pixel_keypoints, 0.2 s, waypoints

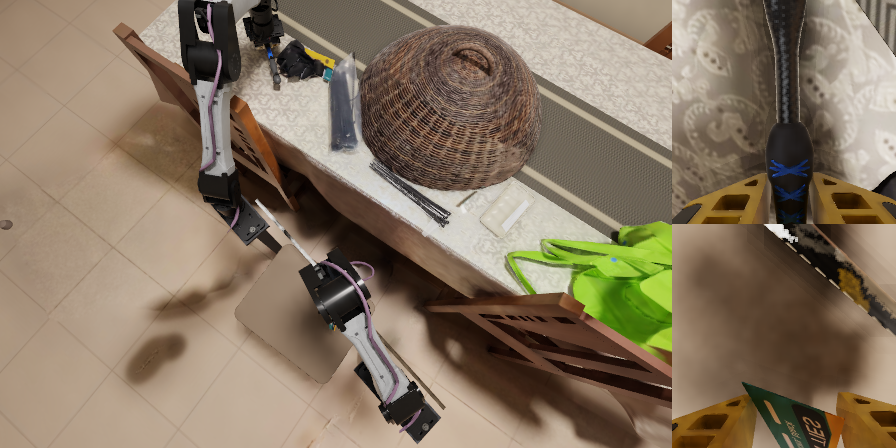R -11 277 1027, -14 36 92, 98 17 8, 41. L -209 -544 945, -11 -2 99, 96 -25 10, 20. Camera 809, 0 -24 -97

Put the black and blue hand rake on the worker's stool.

R502620517488625515503628515 L425180463435214467425218469
